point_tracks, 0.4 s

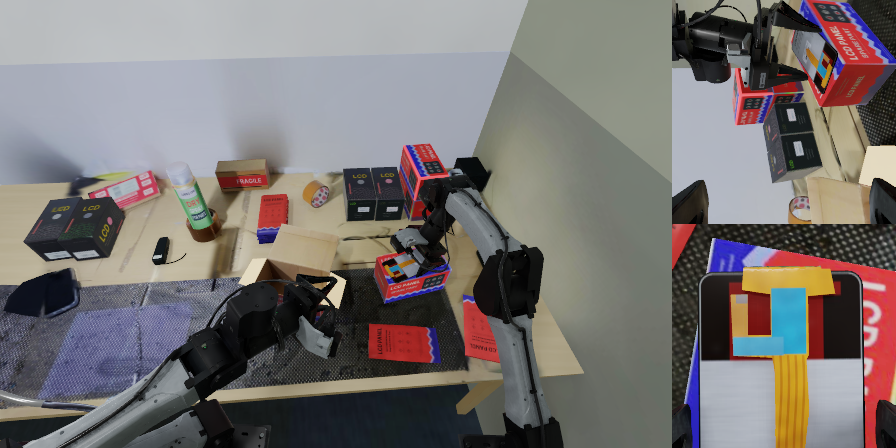R 203 102 860, -38 75 54, -44 -66 61, 85. L -17 145 635, 71 -25 66, -17 85 50, 74. Camera 810, -1 -68 -73
0: (434.6, 228.6, 0.795)
1: (422.2, 276.2, 0.827)
2: (399.7, 248.0, 0.892)
10: (278.0, 323.2, 0.556)
11: (324.1, 312.8, 0.658)
12: (331.4, 278.1, 0.611)

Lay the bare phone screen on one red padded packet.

0: (434.4, 229.0, 0.798)
1: (419.6, 273.3, 0.836)
2: (402.1, 251.4, 0.887)
10: (278.0, 323.2, 0.556)
11: (324.1, 312.9, 0.658)
12: (331.4, 278.1, 0.611)
